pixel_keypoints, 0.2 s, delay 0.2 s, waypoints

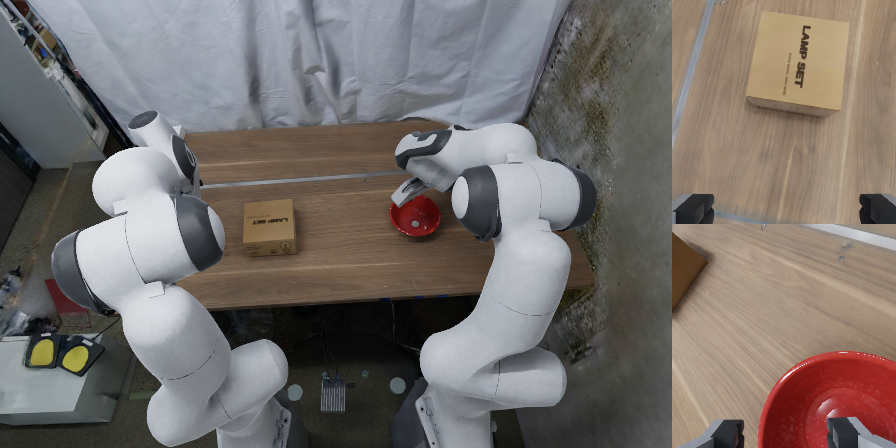R 212 -73 1247, -41 57 71, 67 -35 66, 44. L -375 -80 1130, 17 53 83, 25 79 -55, 78. Camera 1125, -2 -55 -83

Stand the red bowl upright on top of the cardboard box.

R612421503578461501594458503 L344416499366477500364437499
